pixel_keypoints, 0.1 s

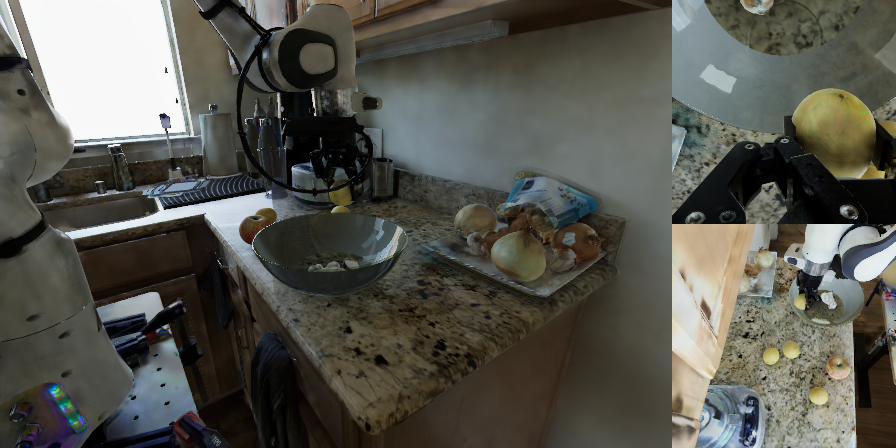R 15 -65 717, 8 90 44, -87 -15 48, 53. Camera 348, -3 -93 -36

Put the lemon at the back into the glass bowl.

R497410441507495464492493426
